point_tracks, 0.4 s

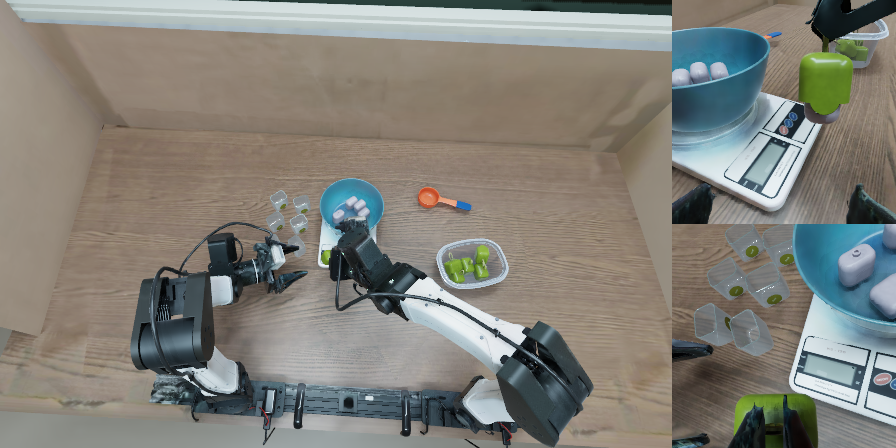R 2 63 834, -44 -21 87, 90 -7 44, 10. L -91 90 884, 92 -19 35, 33 84 -42, 61. Camera 928, 0 -46 -89
0: (363.3, 268.5, 0.729)
1: (331.0, 252.4, 0.827)
2: (342.6, 251.1, 0.840)
10: (249.0, 272.6, 0.842)
11: (303.5, 276.2, 0.867)
12: (293.8, 246.6, 0.901)

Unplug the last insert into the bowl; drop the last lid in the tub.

0: (363.4, 268.5, 0.729)
1: (332.9, 252.1, 0.829)
2: (340.7, 251.3, 0.838)
10: (266.9, 278.3, 0.839)
11: (321.1, 283.4, 0.860)
12: (311.8, 254.7, 0.900)
